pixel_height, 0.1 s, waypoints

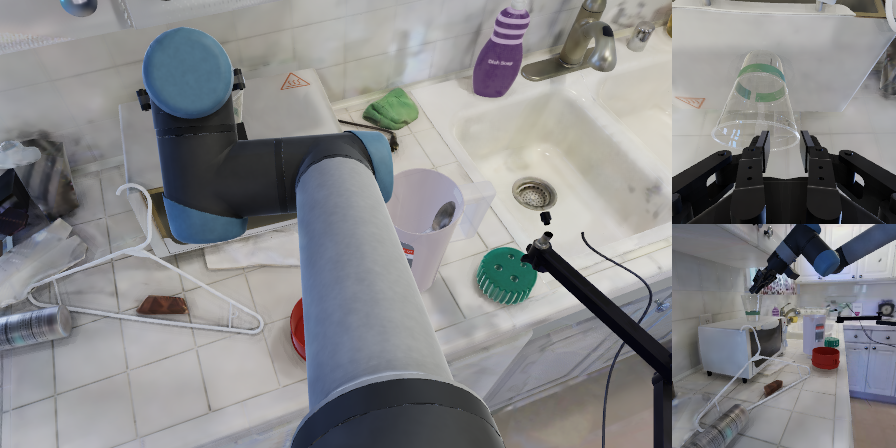R -199 476 563, -25 67 70, -94 0 -34, 28. Camera 812, 0 81 58, 100 0 0

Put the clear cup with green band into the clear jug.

R190094337501499499499
